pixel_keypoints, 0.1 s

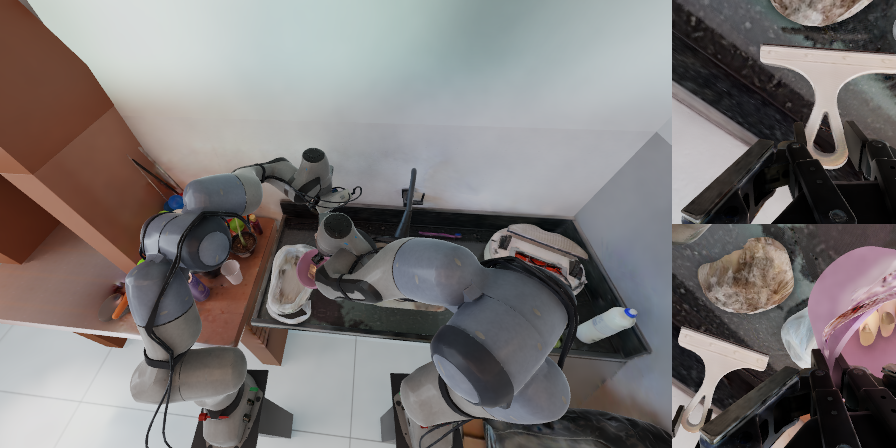R -39 104 1000, -13 29 95, -66 69 -30, 10. L -43 -61 1164, 8 44 89, -84 51 -18, 35. Camera 1058, -3 -63 -78

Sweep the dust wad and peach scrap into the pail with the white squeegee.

R481530517483534516481539522 L487457515488482515492479510
